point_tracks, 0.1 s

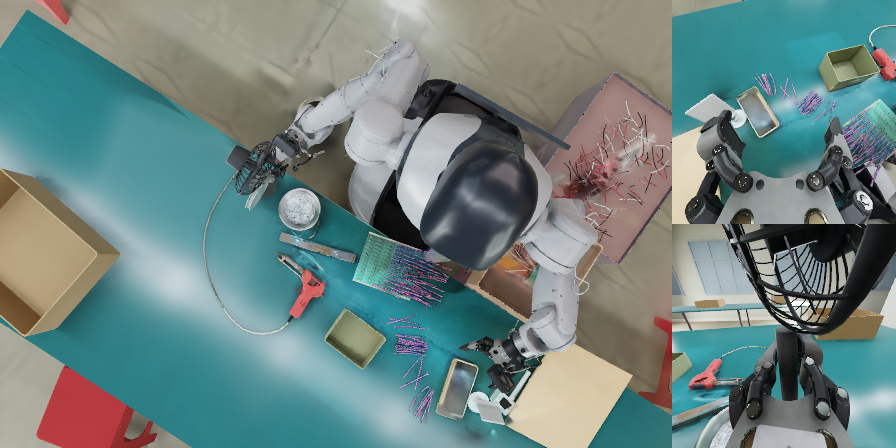R -222 -126 1411, -64 69 -33, -74 -67 3, 19. L 384 398 1408, -67 55 51, -63 -78 2, 115. Camera 1649, 0 -6 -100
0: (285.3, 150.9, 1.450)
1: (261.4, 183.4, 1.410)
2: (251.0, 173.9, 1.411)
10: (510.7, 349.0, 1.348)
11: (459.0, 348.1, 1.410)
12: (489.7, 386.3, 1.407)

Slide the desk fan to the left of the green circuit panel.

0: (285.7, 153.9, 1.420)
1: (261.7, 186.6, 1.377)
2: (255.9, 182.2, 1.378)
10: (507.1, 348.1, 1.350)
11: (455.6, 345.7, 1.408)
12: (482.7, 384.1, 1.407)
